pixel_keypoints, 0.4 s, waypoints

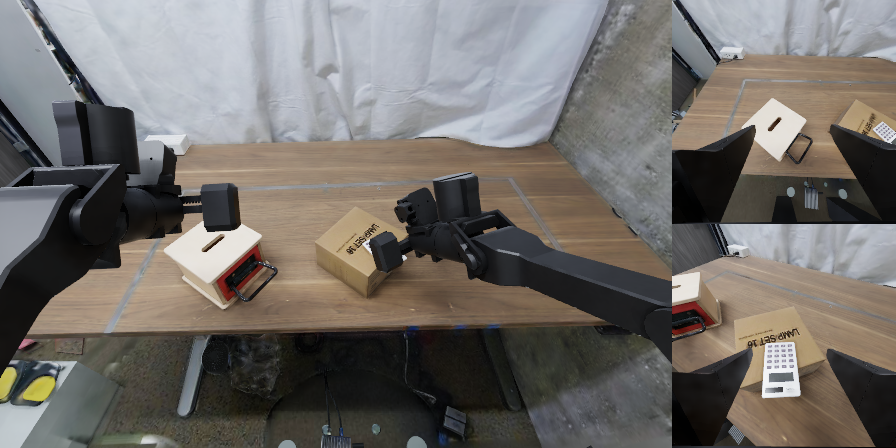R 118 17 612, -41 -8 91, 86 -37 35, 86. L -225 -23 471, -3 -10 99, 100 -6 2, 86. Camera 607, -2 -70 -72

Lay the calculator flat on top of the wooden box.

R585540556526544543565512545
